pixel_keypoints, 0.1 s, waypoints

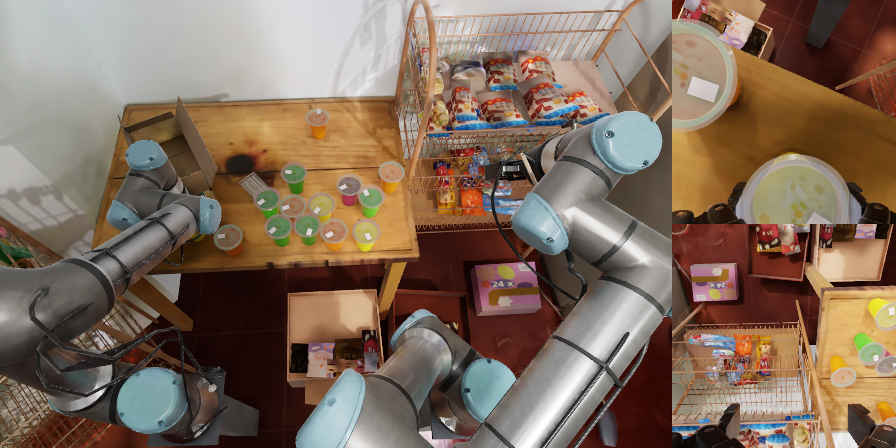R 349 -95 802, -2 1 100, -100 2 -2, 88. L -406 1 1138, 0 48 88, -89 39 -21, 78. Camera 1066, 0 -48 -88

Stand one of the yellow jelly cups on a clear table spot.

L340465495345505499366493492
